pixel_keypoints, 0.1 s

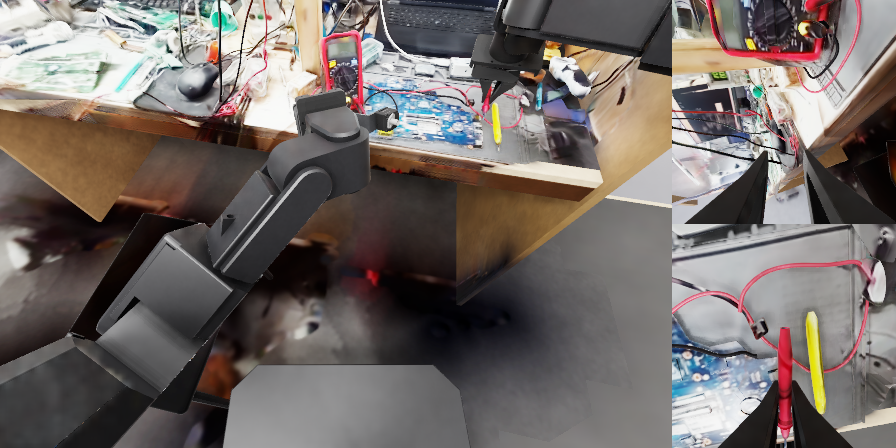R 281 -236 551, 12 40 91, 93 27 -24, 9. L -41 -176 474, -30 -59 75, 10 76 64, 26. Base. Camera 411, 0 -51 -86

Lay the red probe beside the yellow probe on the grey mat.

R691220493655314493669316496 L496378500477358503472311497 B500500500
